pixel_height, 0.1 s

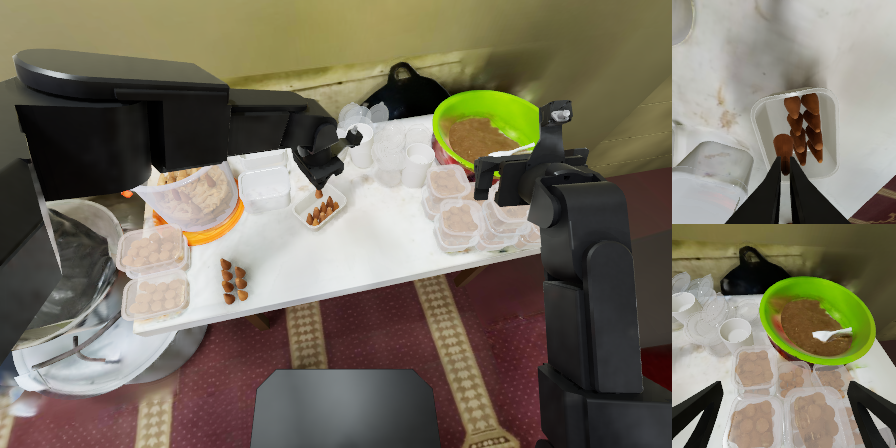R 283 374 330, 6 52 85, 99 -12 1, 99. L -39 531 408, -1 100 -2, 56 -1 -83, 7. Base. Camera 623, 0 87 50, 100 0 0

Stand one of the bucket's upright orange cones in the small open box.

R510163249 L320184091500500500495 B500500500
